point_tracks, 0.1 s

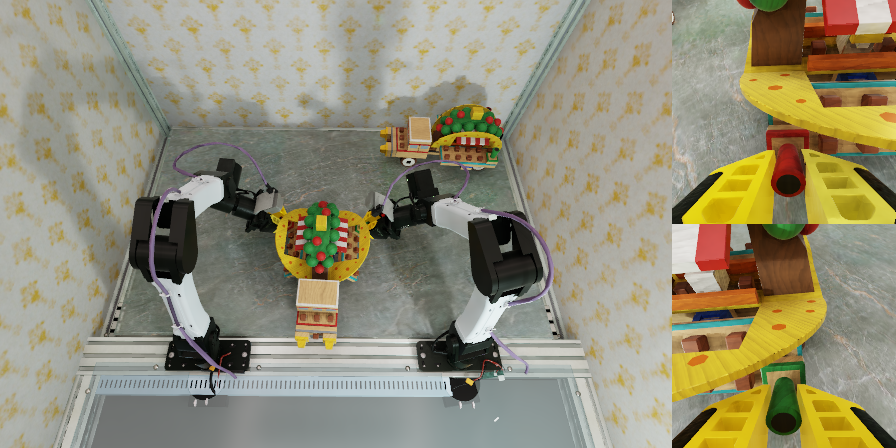R 81 5 990, -86 21 47, 9 -84 54, 17. L -142 -9 990, 83 31 46, -4 87 -50, 17. Camera 954, 1 -49 -87
0: (408.6, 215.8, 0.933)
1: (365.8, 231.6, 0.980)
2: (366.4, 220.0, 1.000)
10: (240.4, 206.0, 0.935)
11: (282.3, 226.7, 0.981)
12: (283.8, 214.9, 0.999)

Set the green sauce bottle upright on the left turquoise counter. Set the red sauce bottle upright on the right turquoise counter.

0: (404.3, 208.6, 0.904)
1: (360.3, 224.9, 0.950)
2: (360.6, 213.3, 0.967)
10: (244.1, 199.7, 0.911)
11: (287.7, 220.4, 0.953)
12: (289.2, 208.9, 0.970)
